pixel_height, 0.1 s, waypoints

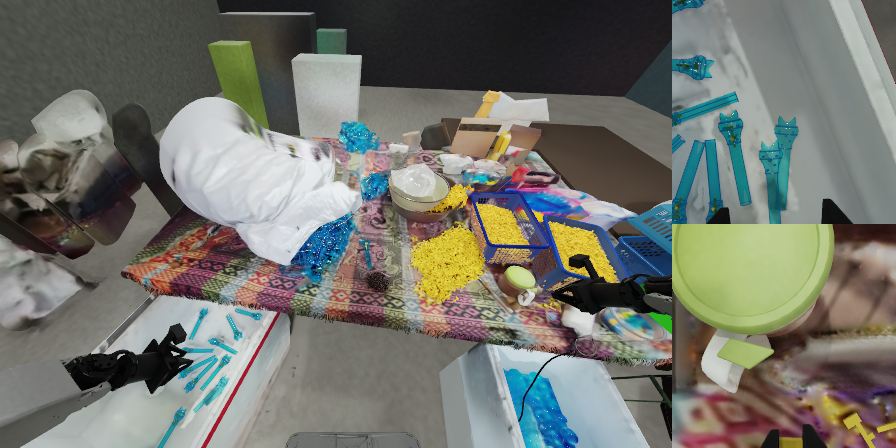R 639 615 306, -23 87 44, 93 6 37, 9. L -422 714 165, 31 88 35, 75 0 -66, 35. Base. Camera 715, 0 72 69, 100 0 0

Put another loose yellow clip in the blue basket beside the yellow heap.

R550270145508531496491 L185359001499500500501 B500500501
